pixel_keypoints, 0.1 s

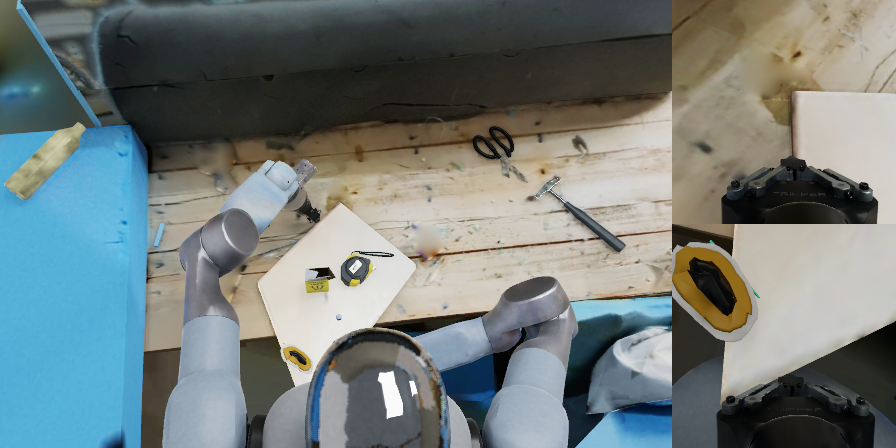R -12 400 1408, -26 35 90, 88 -29 37, 0. L -50 -10 1584, 30 30 91, 70 57 -42, 0. Camera 1455, 0 -41 -91

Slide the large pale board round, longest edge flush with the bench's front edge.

R494727502478735502486730502 L475474501493498501489492501
